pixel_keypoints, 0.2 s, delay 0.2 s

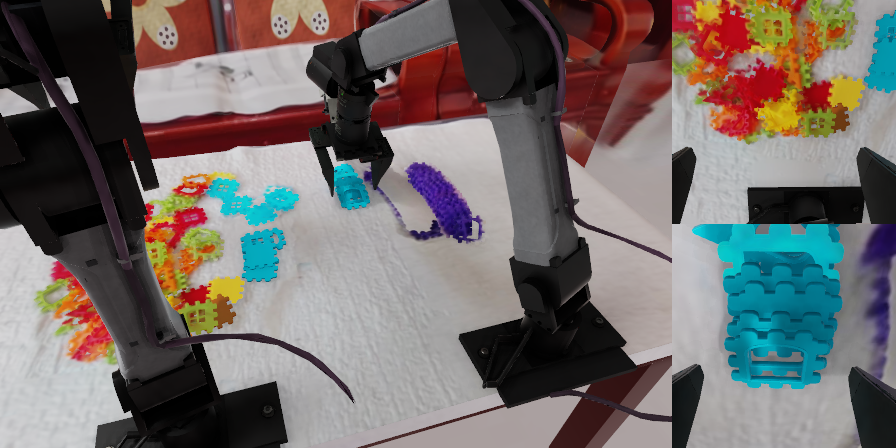R 30 -74 845, -6 59 80, 96 -18 20, 80. L -282 -145 520, -11 38 92, 97 -18 19, 87. Camera 529, 0 -76 -65

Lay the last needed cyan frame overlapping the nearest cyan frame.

R527291435483361455540351463 L203184500303301500203320500
